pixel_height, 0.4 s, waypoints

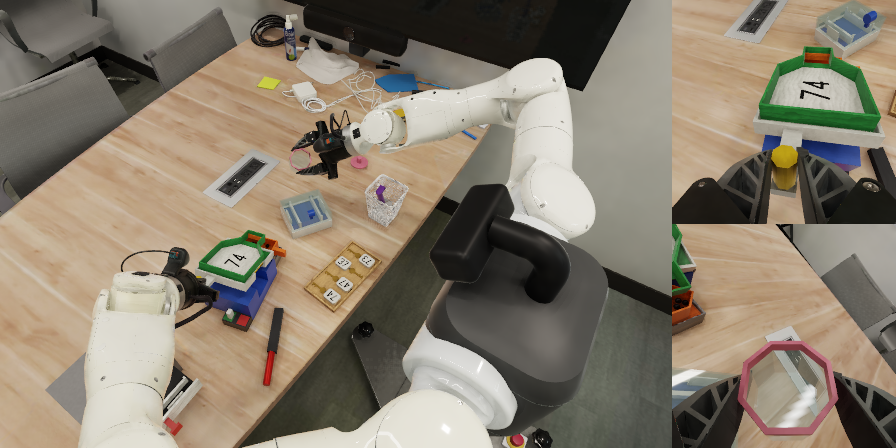R -87 745 809, -83 54 15, -24 -57 79, 54. L -291 776 461, 7 77 64, 98 6 -18, 18. Camera 956, 1 78 63, 100 -1 0

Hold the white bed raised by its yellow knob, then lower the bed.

R323143200473521499459 L198283180500500500482
